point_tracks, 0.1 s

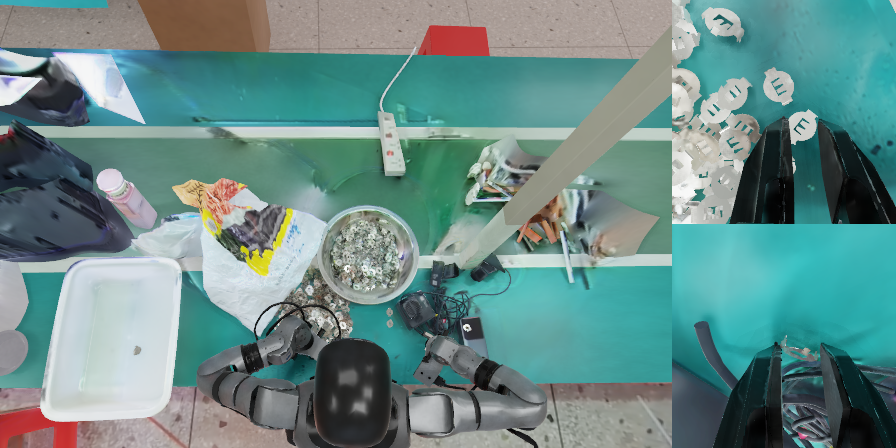R 254 320 1101, 7 23 97, -86 -48 18, 20. L -48 332 1091, 28 53 80, -53 78 -33, 16. Camera 1149, 2 -37 -93
0: (441.5, 349.4, 0.985)
1: (440.5, 351.1, 1.097)
2: (426.6, 342.8, 1.105)
10: (301.2, 337.9, 0.995)
11: (313.4, 358.9, 1.085)
12: (321.1, 346.7, 1.097)

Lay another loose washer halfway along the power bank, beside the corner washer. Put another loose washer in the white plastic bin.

0: (441.5, 349.3, 0.985)
1: (437.0, 348.9, 1.099)
2: (430.1, 344.8, 1.103)
10: (300.3, 337.8, 0.992)
11: (314.4, 355.8, 1.085)
12: (318.6, 348.9, 1.091)
